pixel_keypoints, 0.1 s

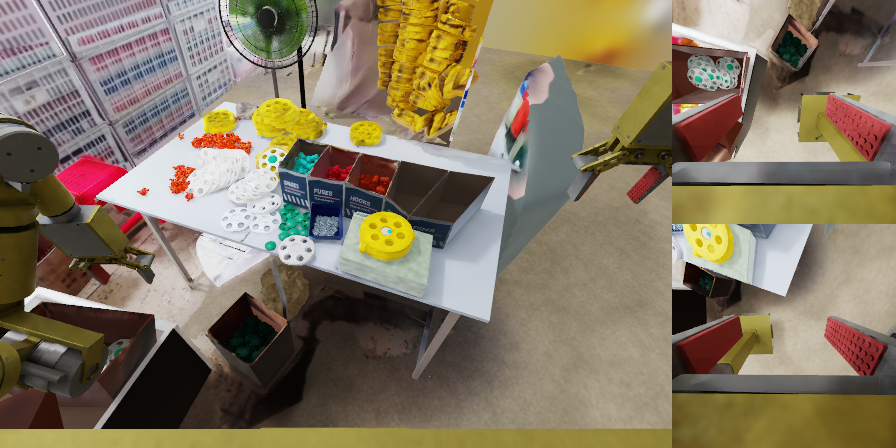R 422 -41 509, -2 66 75, 100 4 -2, 83. L -427 116 662, 2 66 75, 100 -2 -1, 83. Base. Camera 831, 1 -66 -75

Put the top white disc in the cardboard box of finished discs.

L262531500 B510499489
